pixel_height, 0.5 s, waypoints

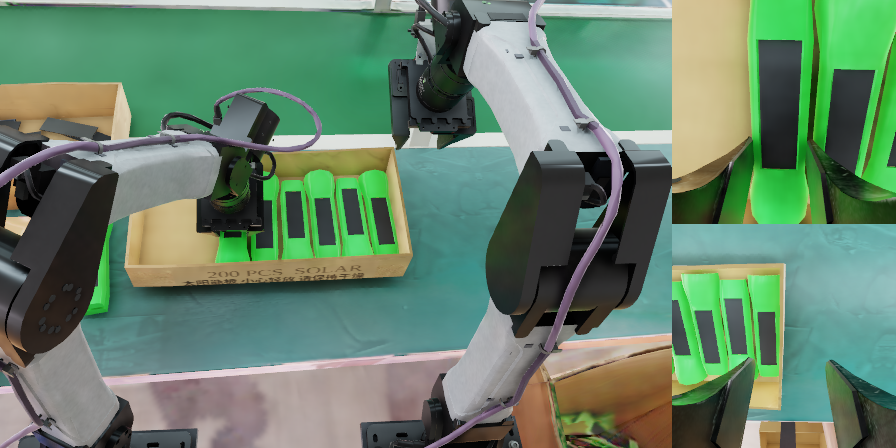R 169 530 520, -4 89 45, 100 0 9, 57. L -96 668 443, -5 89 45, 100 2 9, 40. Camera 718, 8 82 57, 100 -9 0

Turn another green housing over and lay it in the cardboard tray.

R419139188500500500501 L233227050500500500515
